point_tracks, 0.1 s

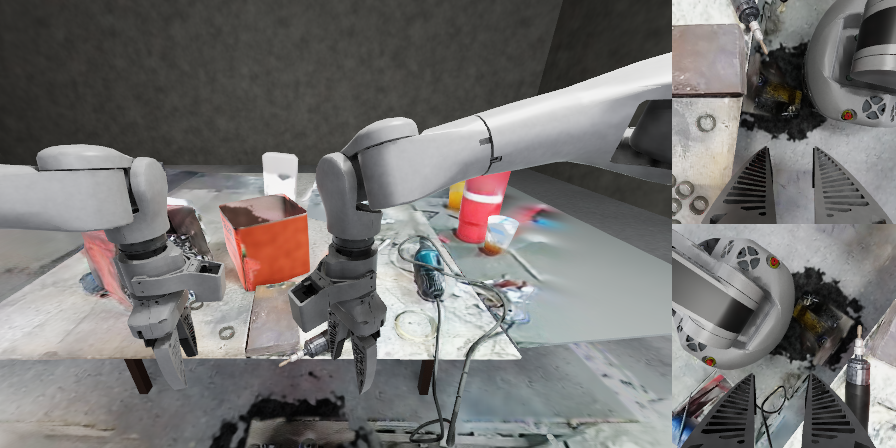R 24 251 473, 1 92 40, -57 -33 75, 69. L -271 255 488, 0 91 41, 18 41 -89, 56. Base. Head 0 24. Camera 546, 0 -91 -41
0: (350.7, 313.9, 0.425)
1: (366.3, 387.5, 0.440)
2: (335.1, 350.4, 0.506)
10: (168.6, 313.8, 0.439)
11: (178.3, 385.1, 0.454)
12: (191.6, 348.2, 0.522)
base: (0.000, 0.000, 0.000)
head: (0.000, 0.423)

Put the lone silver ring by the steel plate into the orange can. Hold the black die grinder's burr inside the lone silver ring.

0: (350.7, 314.0, 0.424)
1: (366.3, 387.6, 0.440)
2: (335.0, 350.5, 0.506)
10: (168.6, 313.8, 0.439)
11: (178.3, 385.1, 0.454)
12: (191.6, 348.0, 0.522)
base: (0.010, 0.000, 0.000)
